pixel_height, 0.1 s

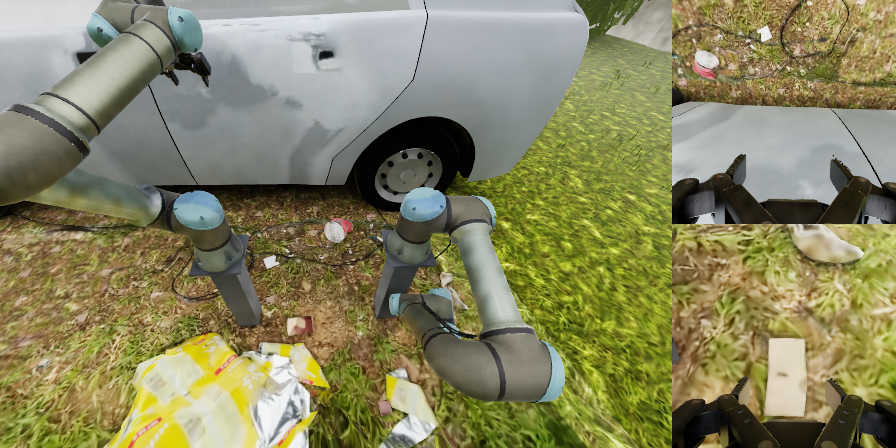R 450 1185 437, 16 93 33, 90 0 -44, 81. L -446 348 911, -3 89 45, -100 0 -7, 88. Camera 1248, 2 74 67, 100 -3 0

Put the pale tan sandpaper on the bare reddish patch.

R430336053500500500499
